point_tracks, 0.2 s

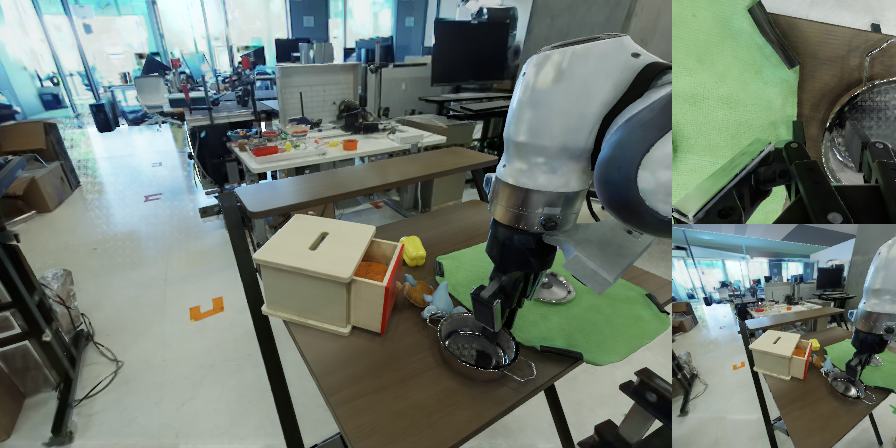R 226 142 455, 3 89 46, -80 30 -52, 36. Camera 369, -3 -89 -46
0: (518.6, 253.0, 0.399)
1: (509.3, 317.0, 0.469)
2: (487.6, 335.5, 0.440)

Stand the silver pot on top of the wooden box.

0: (513.2, 257.2, 0.406)
1: (498.3, 325.6, 0.466)
2: (490.6, 332.2, 0.456)
